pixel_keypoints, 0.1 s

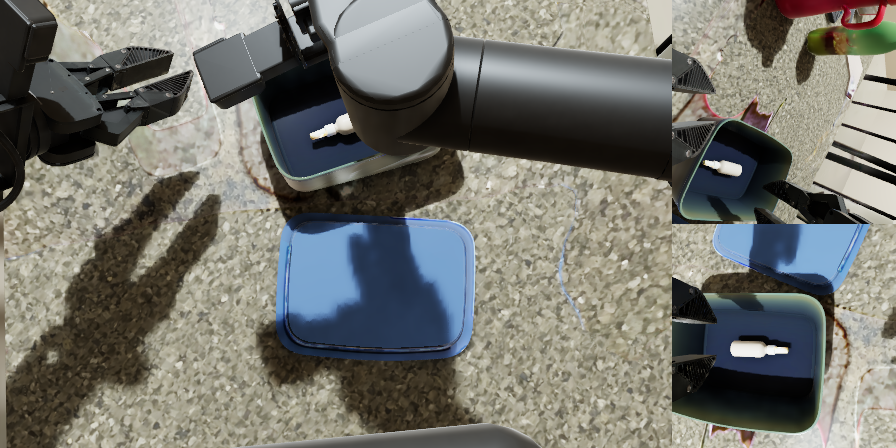R 30 -134 825, 12 18 98, -36 -91 21, 30. L -159 -145 809, 63 -38 68, 70 66 -28, 27. Camera 894, 2 -23 -97

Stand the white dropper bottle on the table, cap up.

R516222503540321503522262502 L224336492346301492311254493
